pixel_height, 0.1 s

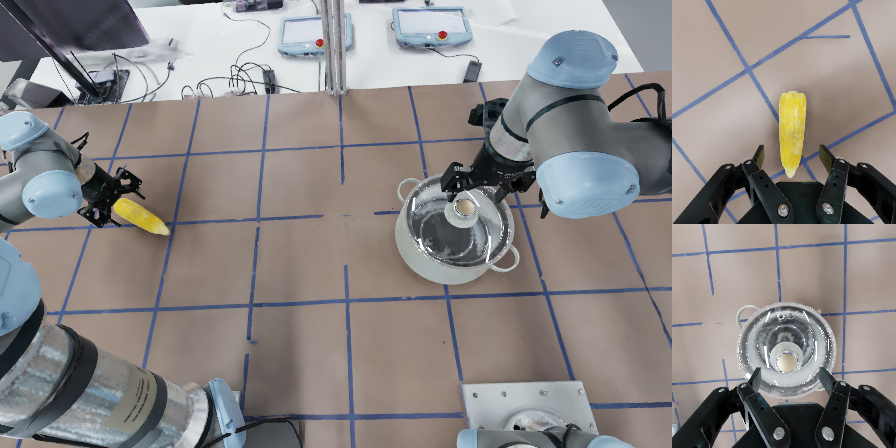R 245 553 306, 0 100 0, 100 0 -3, 84. L -574 710 379, 0 100 0, 47 0 88, 85. Camera 785, -4 91 42, 100 5 0

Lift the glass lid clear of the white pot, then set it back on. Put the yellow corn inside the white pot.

R467205204500500500484 L139215043500501500499
